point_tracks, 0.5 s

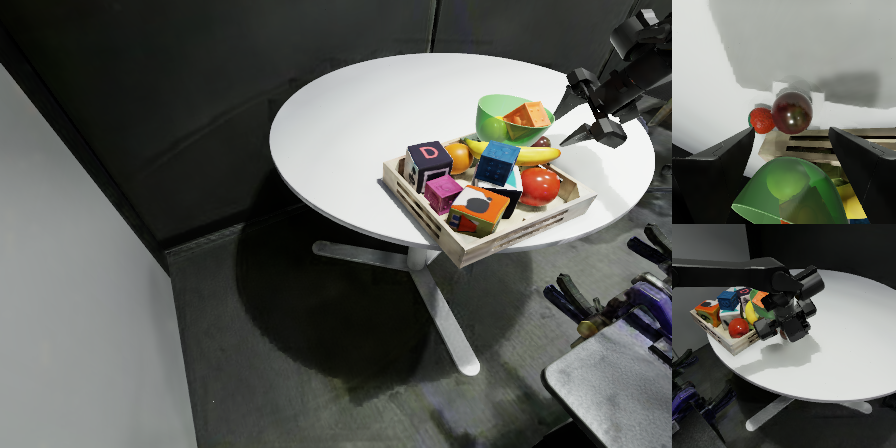R 497 -208 713, -38 42 82, -2 89 -46, 68. Camera 482, -8 -69 -72
0: (620.5, 88.5, 0.614)
1: (554.6, 115.3, 0.733)
2: (566.7, 145.5, 0.693)

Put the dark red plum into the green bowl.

0: (596.9, 105.5, 0.651)
1: (537.7, 128.1, 0.771)
2: (548.5, 158.3, 0.729)
